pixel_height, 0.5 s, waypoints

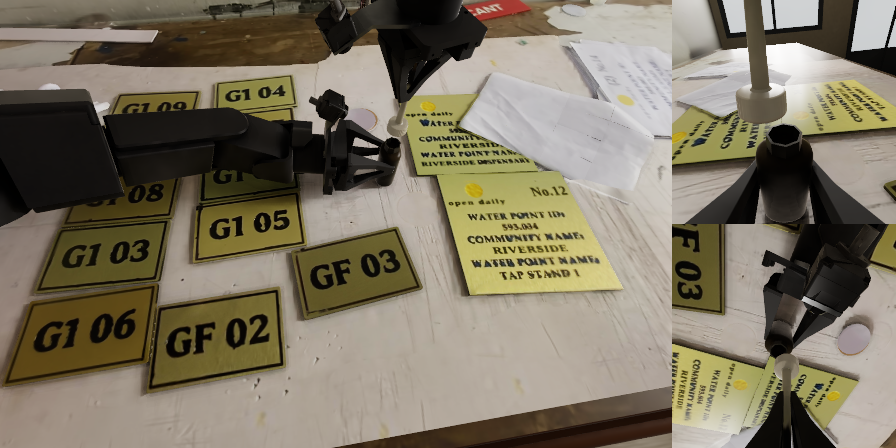R 83 224 312, -2 100 5, -40 -6 91, 5. L 76 337 310, 99 10 1, 1 8 -100, 36. Base. Camera 386, 1 86 50, 100 -1 0

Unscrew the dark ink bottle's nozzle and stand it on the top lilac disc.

R399044172500500500495 L383159049502500501526 B500500500
